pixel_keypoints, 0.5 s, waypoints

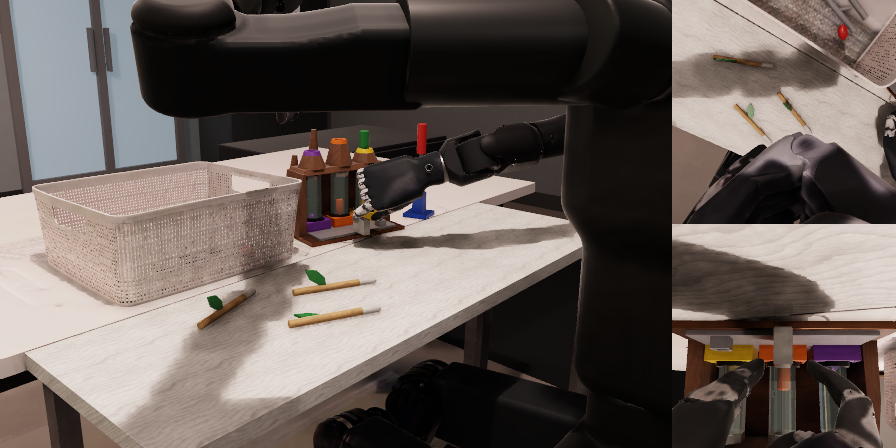R 54 -10 1163, -43 42 80, -84 15 -53, 31, tips 7 93 171, 8 146 180, -12 101 122, -23 102 122, -37 101 124. L -64 -144 875, 4 96 26, 26 -26 93, 27, tips 29 109 163, 31 160 167, 30 111 106, 50 114 101, 65 118 97. Camera 357, 0 -96 -28

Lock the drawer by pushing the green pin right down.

R565299535543351534518355532t500501500 L447200500459337504446343496t500501500
